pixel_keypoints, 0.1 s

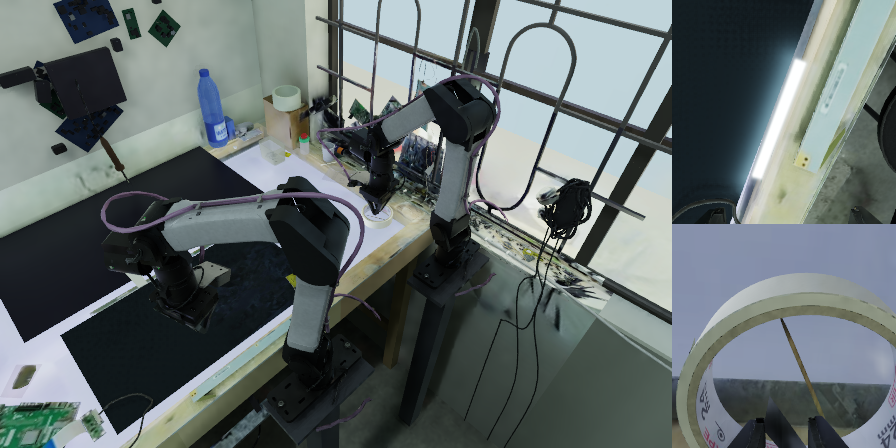R 115 -41 1232, -2 73 69, 64 -52 57, 14. L -265 185 822, 0 73 68, 90 29 -32, 39. Camera 856, 0 -73 -69

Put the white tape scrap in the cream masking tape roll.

R544434509539488510544481506 L344586500373657499346638501
